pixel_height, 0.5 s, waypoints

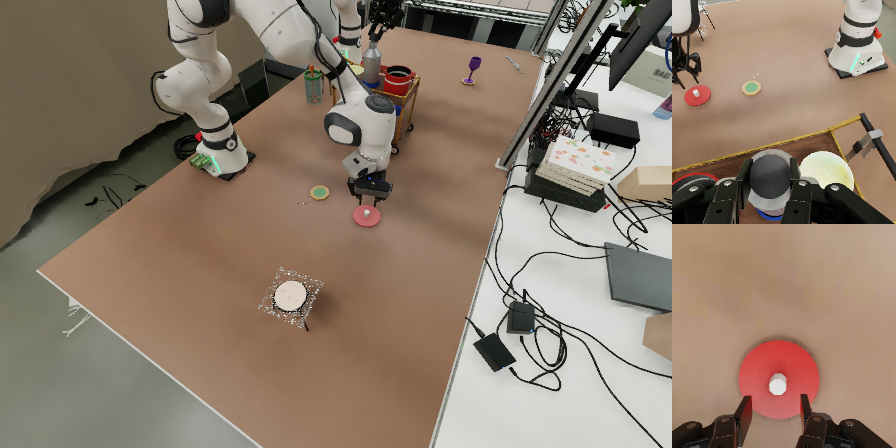R 97 703 615, 1 100 0, -97 0 23, 45. L 133 392 1119, -47 73 -50, -72 1 69, 34. Camera 780, -1 80 60, 100 1 0

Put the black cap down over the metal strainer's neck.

R368202077500500500499 L375037381523500481466
